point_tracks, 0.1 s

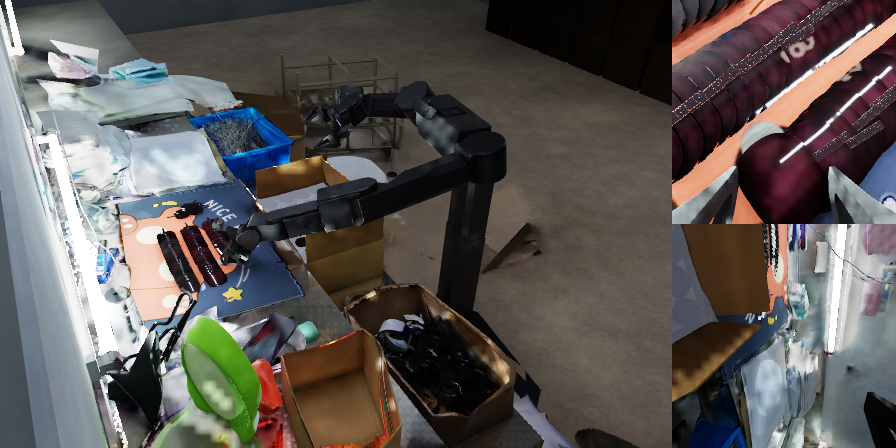R -81 -292 1983, -87 49 -7, -35 -70 -62, 99. L -314 94 1806, -56 51 65, 22 -67 71, 55. Camera 1116, 0 -83 -56
0: (342.9, 117.3, 1.992)
1: (317.9, 149.1, 2.020)
2: (304.3, 120.2, 1.946)
10: (249.6, 235.6, 1.728)
11: (235.1, 246.9, 1.833)
12: (226.4, 264.6, 1.779)

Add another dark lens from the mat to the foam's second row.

0: (343.2, 116.9, 1.990)
1: (318.1, 148.7, 2.019)
2: (304.5, 119.7, 1.944)
10: (248.5, 232.0, 1.714)
11: (233.2, 243.9, 1.817)
12: (224.7, 260.7, 1.766)
